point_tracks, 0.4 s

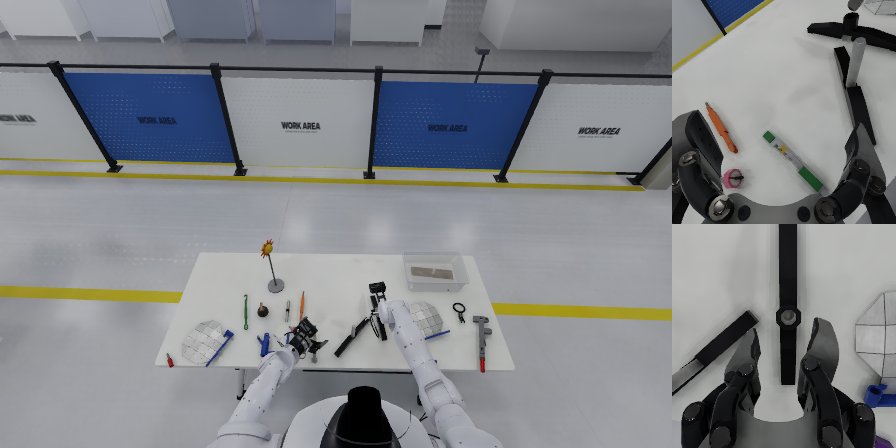R 193 379 1361, -9 26 96, 99 -11 12, 48. L -75 424 1261, 58 -35 74, 73 63 -28, 119. Camera 1323, 0 -70 -71
0: (387.0, 311.2, 1.245)
1: (372.7, 312.0, 1.357)
2: (387.8, 309.7, 1.365)
10: (297.6, 347.6, 1.173)
11: (329.9, 341.3, 1.242)
12: (305.5, 316.5, 1.281)

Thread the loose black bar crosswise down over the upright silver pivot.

0: (386.8, 311.5, 1.254)
1: (372.7, 312.2, 1.365)
2: (387.5, 310.0, 1.373)
10: (297.9, 347.5, 1.173)
11: (330.2, 341.1, 1.242)
12: (305.7, 316.3, 1.280)
